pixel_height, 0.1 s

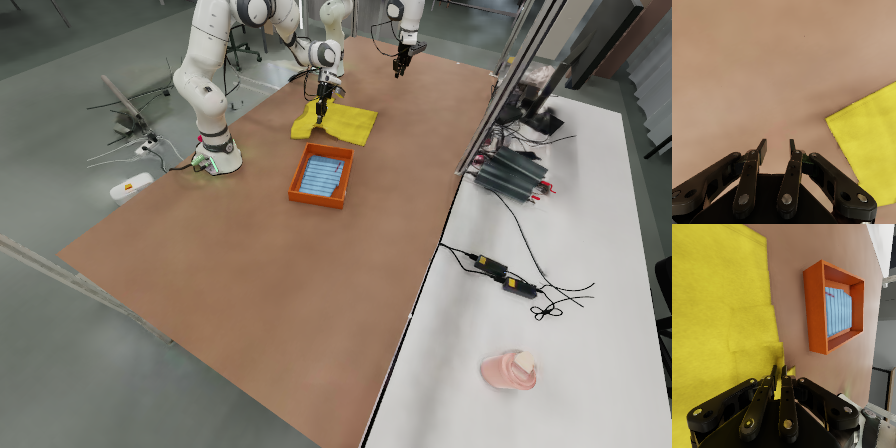R -47 807 1210, -17 78 -60, -22 -62 -75, 11. L 383 705 1526, 0 100 0, -73 0 -68, 40. Camera 877, 4 81 58, 100 -5 0

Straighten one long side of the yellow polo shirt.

R321116092490500504489 L399075172500500500499
